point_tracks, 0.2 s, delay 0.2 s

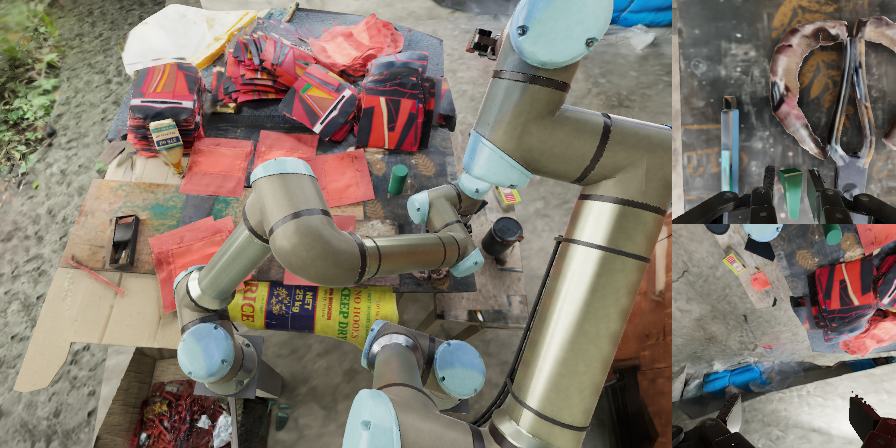R 290 -273 597, 30 -31 90, -92 -34 19, 87. L 330 48 1140, -1 47 88, -100 -5 2, 28. Camera 1054, 0 -48 -88
0: (525.7, 48.4, 0.489)
1: (546.6, 65.8, 0.587)
2: (480.6, 49.3, 0.607)
10: (452.5, 221.0, 1.034)
11: (433.6, 239.0, 1.140)
12: (449.2, 239.8, 1.139)

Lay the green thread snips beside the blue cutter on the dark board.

0: (525.4, 48.3, 0.489)
1: (546.9, 65.8, 0.587)
2: (480.3, 49.1, 0.607)
10: (453.7, 219.0, 1.022)
11: (433.8, 237.3, 1.129)
12: (450.7, 238.3, 1.128)
